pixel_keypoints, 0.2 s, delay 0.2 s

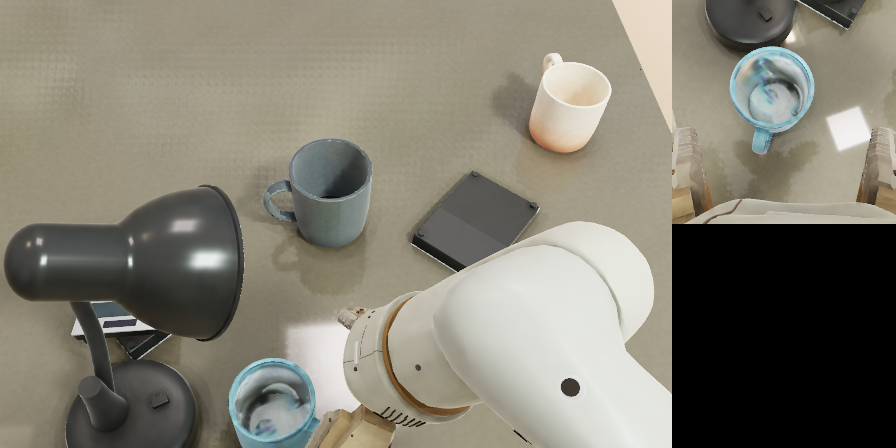R -6 151 588, -48 36 80, 26 -81 52, 134. Camera 671, 0 -59 -81

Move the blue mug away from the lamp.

R562723501463875502508648499
